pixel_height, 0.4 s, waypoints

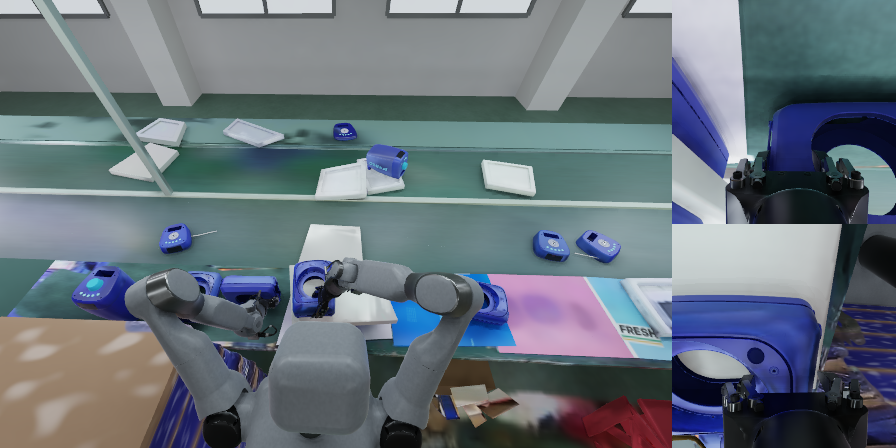R -106 1025 443, -50 87 -3, 5 0 -100, 74. L -302 1121 542, 3 74 68, -100 1 3, 50. Camera 1191, -1 76 65, 100 1 0

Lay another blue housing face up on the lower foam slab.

R312308170500500500502 L271296075500500500482
